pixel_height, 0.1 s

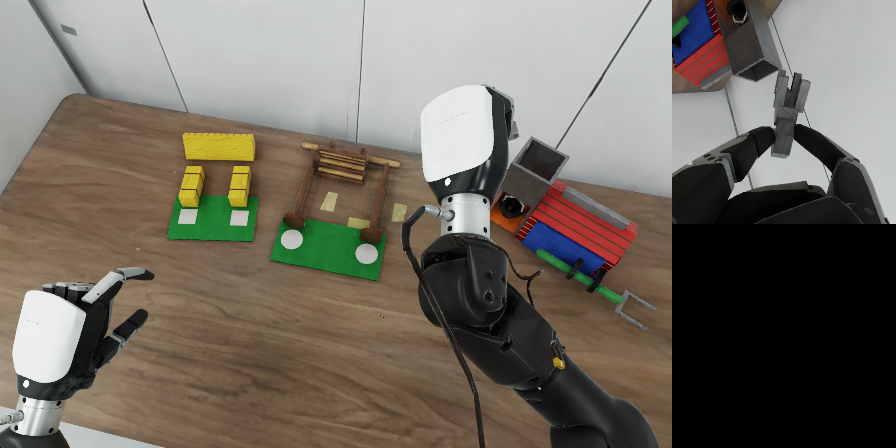R 186 477 385, 71 49 50, -40 -30 86, 13, tips -7 138 176, -4 172 170, -12 129 110, -34 125 105, -51 127 109. L -248 599 217, 61 60 52, 25 -76 60, 47, tips 55 122 171, 51 190 164, 41 132 105, 62 129 97, 78 128 96. Camera 764, 0 88 48, 100 0 0

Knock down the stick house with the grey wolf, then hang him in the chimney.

R514125293498514516487t500500500i500500500 L144297165500500500502t500501500i500500500m500500500r500500500l500500500
